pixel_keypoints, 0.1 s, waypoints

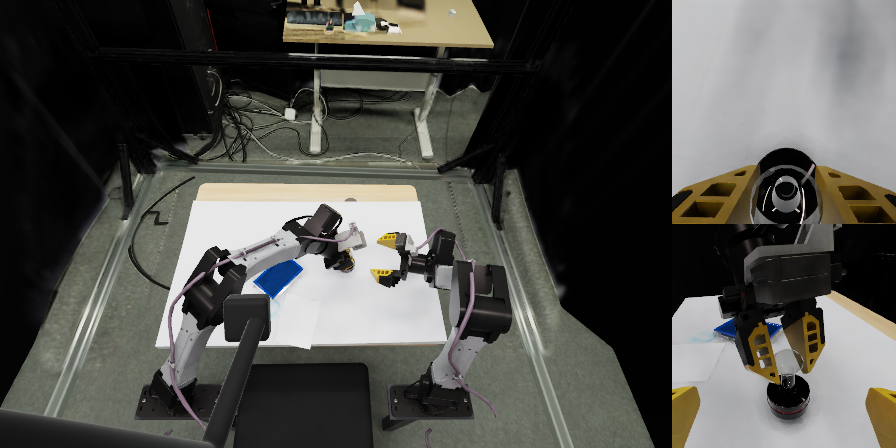R 118 92 993, -97 -16 18, 24 -79 57, 93. L 37 95 1044, 61 31 73, 23 82 -53, 31. Camera 989, 3 -56 -83

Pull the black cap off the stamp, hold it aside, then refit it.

R584560500538576498545522503 L488534508514556516511548500
